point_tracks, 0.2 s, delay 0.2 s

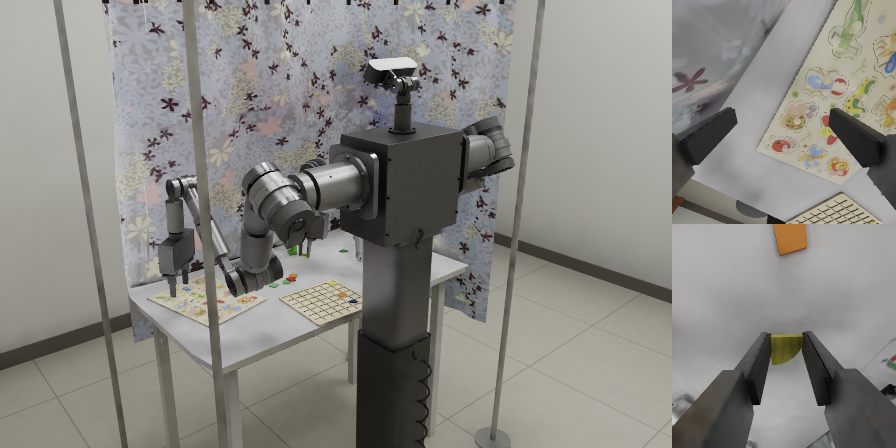R -111 103 2081, -6 93 36, -93 -18 31, 23. L -460 183 1738, -3 94 35, 16 -34 93, 80. Camera 868, 0 -94 -34
0: (306.0, 221.4, 2.038)
1: (310.1, 254.4, 2.074)
2: (298.9, 252.0, 2.087)
10: (177.1, 248.7, 1.696)
11: (186.3, 279.1, 1.784)
12: (172.4, 294.0, 1.691)

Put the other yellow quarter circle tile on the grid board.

0: (315.9, 238.8, 1.934)
1: (319.4, 271.5, 1.981)
2: (310.3, 272.8, 1.969)
